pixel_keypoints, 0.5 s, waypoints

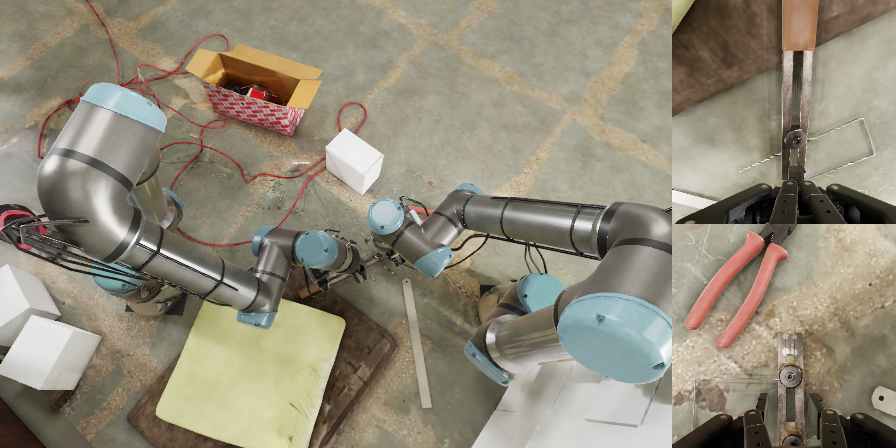R 145 70 1133, 14 29 95, 46 83 -32, 42. L 65 104 1101, 35 17 92, -46 -82 33, 0. Camera 1099, 1 -38 -93

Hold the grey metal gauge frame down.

R551522504547527502556551504 L509552502523555501524560503
